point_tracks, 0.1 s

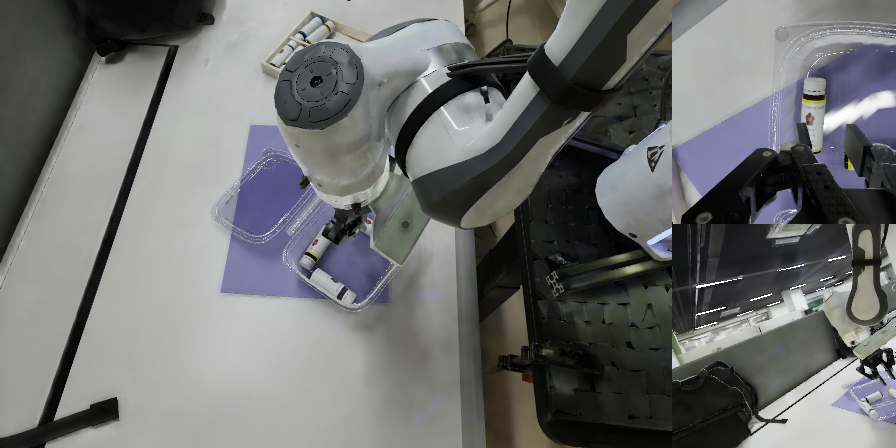R 44 -13 652, 16 26 95, -57 82 -12, 33. Camera 668, -1 -45 -90
0: (356.1, 187.2, 0.538)
1: (376.2, 200.3, 0.655)
2: (355.9, 229.9, 0.649)

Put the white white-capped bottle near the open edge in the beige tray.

0: (351.9, 184.9, 0.544)
1: (372.3, 197.0, 0.662)
2: (352.4, 226.5, 0.656)
